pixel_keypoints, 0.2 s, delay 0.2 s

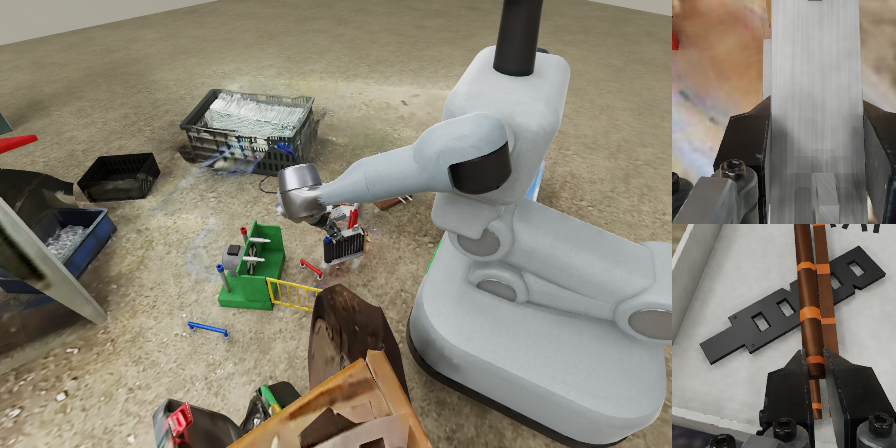R 74 -130 1553, -72 42 55, 12 -71 70, 8. L 29 51 1331, 54 42 73, 37 66 -65, 29. Camera 1090, 0 -70 -71

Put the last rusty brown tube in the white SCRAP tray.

R537439505516461508516457502 L490500500509523507506518493
